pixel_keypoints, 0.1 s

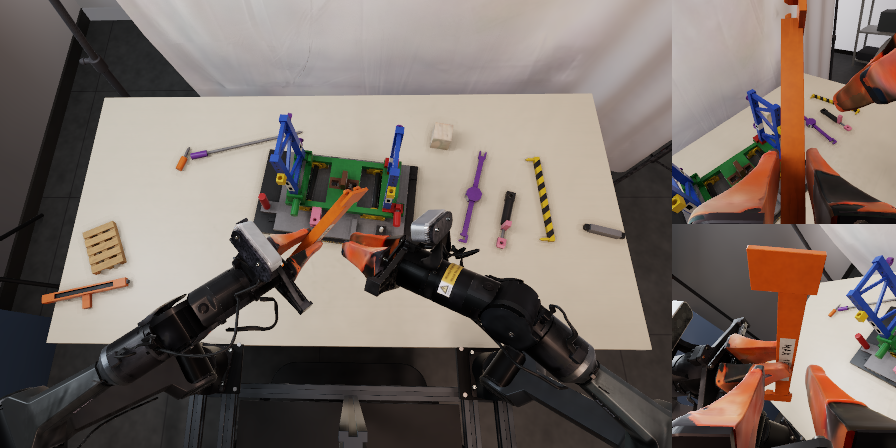R 31 31 597, -83 -34 44, 53 -28 80, 32. L -43 28 635, 73 -47 50, 63 75 -21, 16. Camera 980, -3 -33 -94

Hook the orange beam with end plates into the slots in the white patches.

R606589497520553510544519507 L397580481467521481458511485
